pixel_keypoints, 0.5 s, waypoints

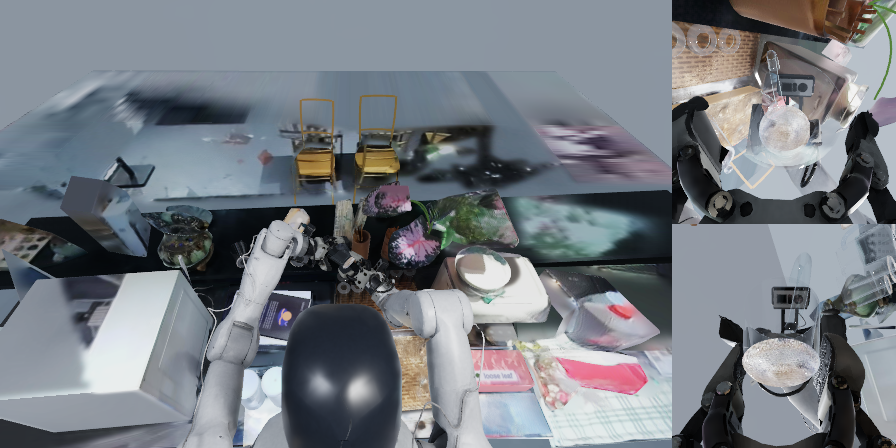R 37 125 1054, -69 -63 36, -47 77 43, 62. L 11 103 1067, 79 22 58, 50 -77 -39, 109. Camera 1196, -1 -68 -73

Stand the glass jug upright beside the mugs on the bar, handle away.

R535589499518537495504568504 L476535501509533513500554491
